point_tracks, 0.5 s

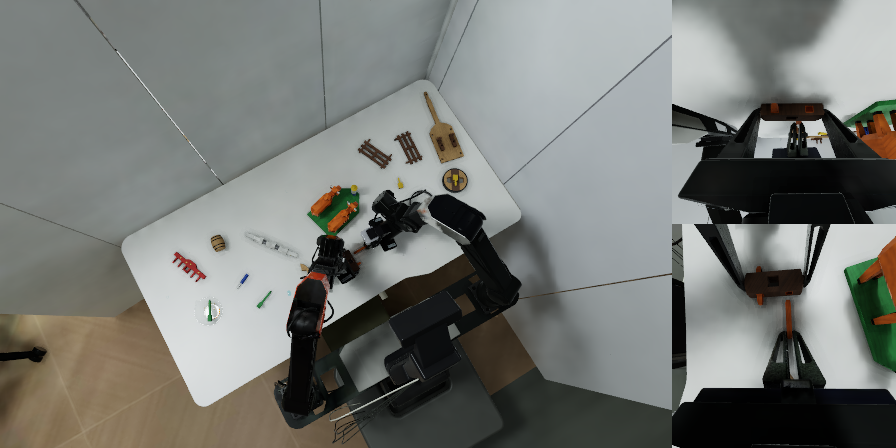R 101 67 1468, -57 48 67, -47 -85 21, 5. L 45 119 1457, 44 -6 90, -50 -84 19, 75. Camera 1462, 0 -22 -98
0: (392.1, 227.0, 1.388)
1: (369.6, 248.5, 1.466)
2: (365.7, 241.6, 1.471)
10: (333.3, 267.0, 1.350)
11: (342.6, 248.7, 1.466)
12: (357.7, 274.4, 1.449)

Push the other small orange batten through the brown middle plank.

0: (389.6, 228.3, 1.385)
1: (366.6, 248.5, 1.464)
2: (363.5, 243.0, 1.468)
10: (333.3, 267.0, 1.350)
11: (345.7, 254.2, 1.462)
12: (354.4, 268.9, 1.452)
